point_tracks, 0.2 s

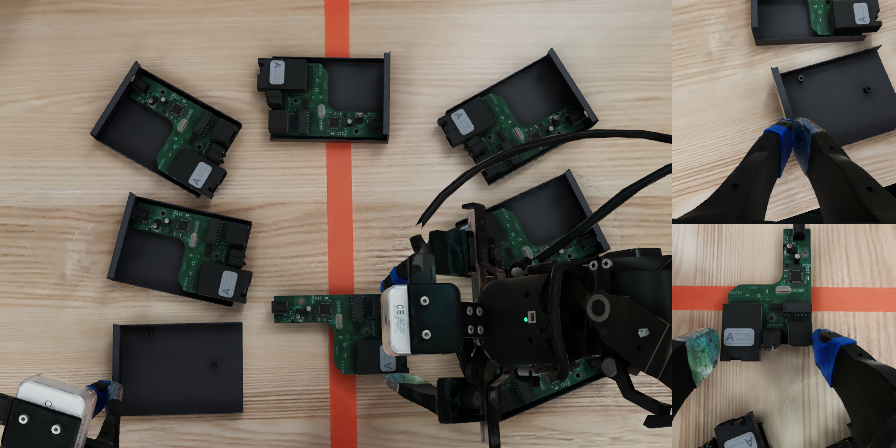R 41 81 672, -69 16 71, -3 -98 18, 59. L -164 121 660, 21 -56 80, 96 28 -5, 0. Camera 705, -1 -17 -99
0: (527.2, 320.4, 0.588)
1: (393.8, 387.3, 0.665)
2: (388.9, 280.6, 0.680)
10: (31.5, 527.6, 0.564)
11: (123.6, 394.5, 0.659)
12: (97.5, 386.5, 0.660)

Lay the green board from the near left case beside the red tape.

0: (525.5, 319.2, 0.595)
1: (392.7, 372.9, 0.674)
2: (389.3, 291.1, 0.685)
